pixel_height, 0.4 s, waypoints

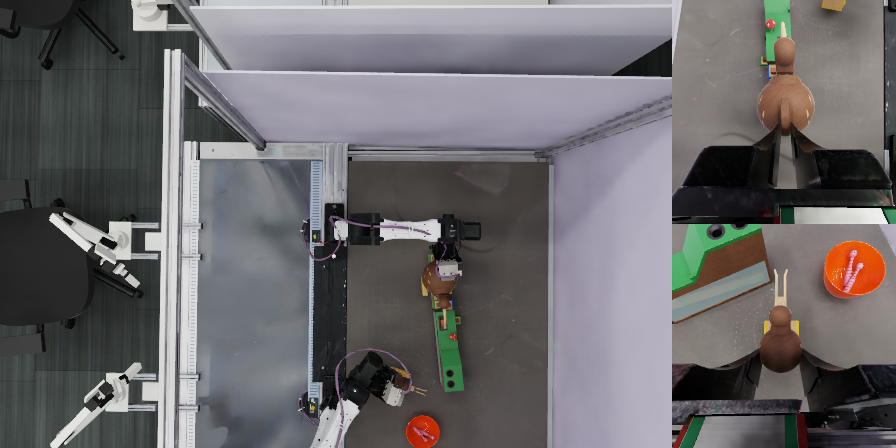R 143 1923 -490, 79 56 -25, -32 3 -95, 54. L 298 1839 -101, 5 59 -81, -100 -1 -7, 13. Camera 2009, -3 100 2, 100 3 0

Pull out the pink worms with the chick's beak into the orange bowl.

R393383082496502495459 L441266170497500499487
